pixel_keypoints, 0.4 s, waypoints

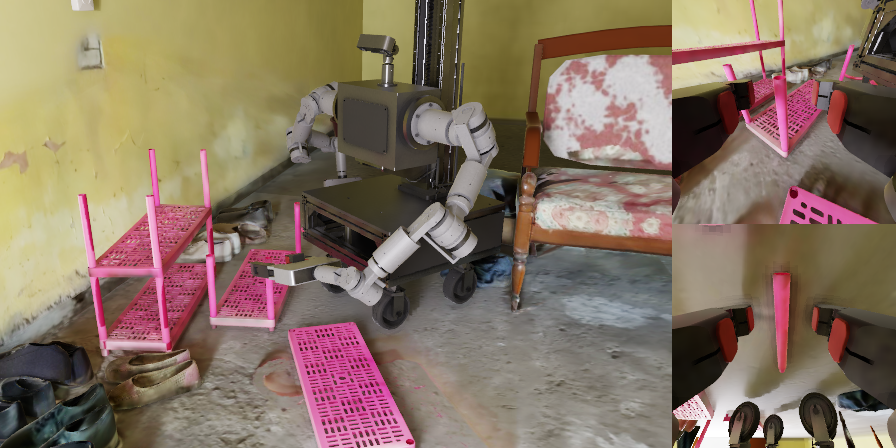R 54 71 2779, 9 99 8, 97 -10 22, 106. L -207 131 1937, -54 -3 84, 84 -10 53, 106. Camera 1042, 0 -94 -34

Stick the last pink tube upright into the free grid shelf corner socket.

R509485500500525501522520499 L454567500453558499422565502
